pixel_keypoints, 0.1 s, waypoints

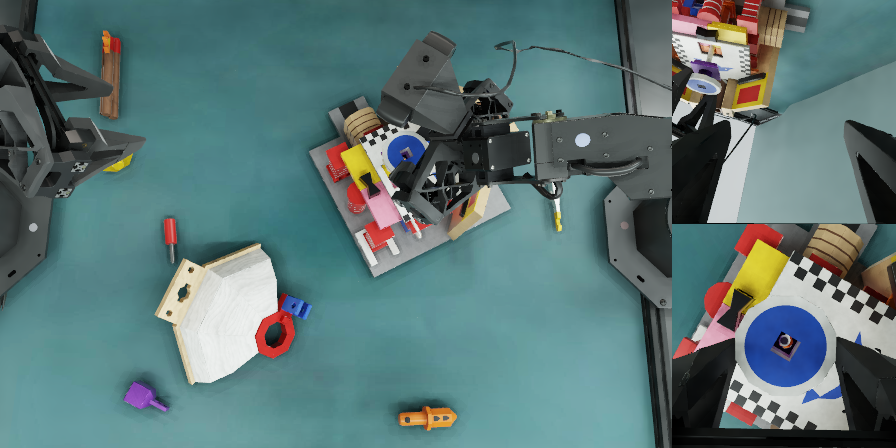R 83 -78 665, -43 -9 90, 54 -82 18, 53. L -205 -97 531, 56 -6 83, -54 -78 31, 62. Camera 784, 3 -21 -98

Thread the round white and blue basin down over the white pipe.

R637400515564420519579386507 L139318499258295498294388501
